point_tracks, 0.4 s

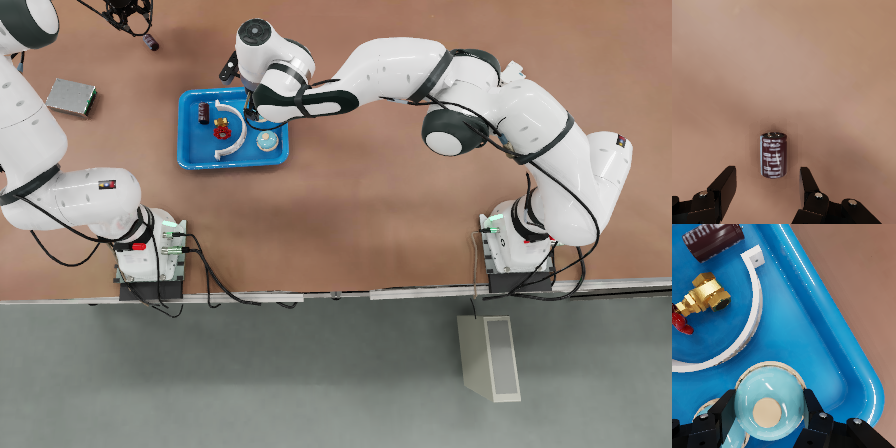R -227 -344 1142, -16 17 97, 42 -88 22, 58. L -611 -614 1190, 0 23 97, 79 -60 14, 56. Camera 1104, 0 -23 -97
0: (258.7, 88.5, 1.026)
1: (253.9, 119.8, 1.133)
2: (266.1, 98.5, 1.151)
10: (118.8, -3.8, 1.073)
11: (150.6, 20.9, 1.195)
12: (129.6, 33.8, 1.184)

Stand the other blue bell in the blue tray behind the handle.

0: (260.8, 82.4, 1.021)
1: (259.2, 108.2, 1.134)
2: (265.6, 97.6, 1.142)
10: (118.7, -3.8, 1.072)
11: (150.4, 20.9, 1.194)
12: (129.6, 33.8, 1.183)
